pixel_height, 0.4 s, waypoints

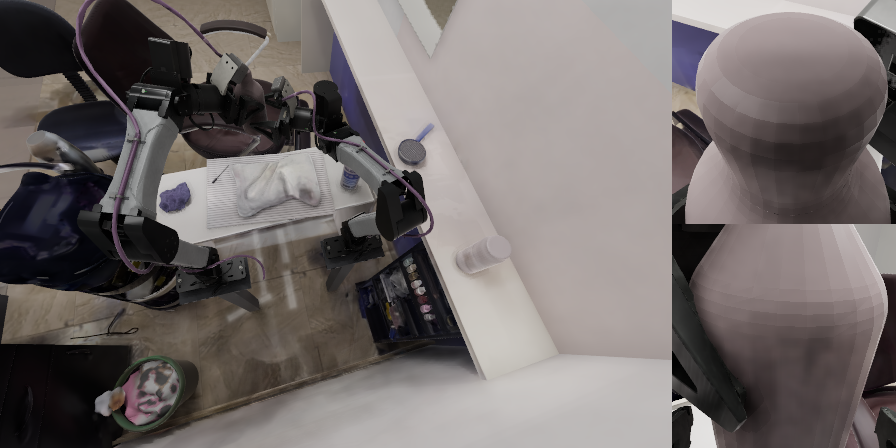R -134 542 538, -99 6 15, 15 -2 99, 88. L -152 505 543, 69 44 57, 65 -2 -76, 64. Camera 899, 11 91 39, 99 -12 0

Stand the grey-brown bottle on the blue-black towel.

R311114354491550493501 L196110368502455500494
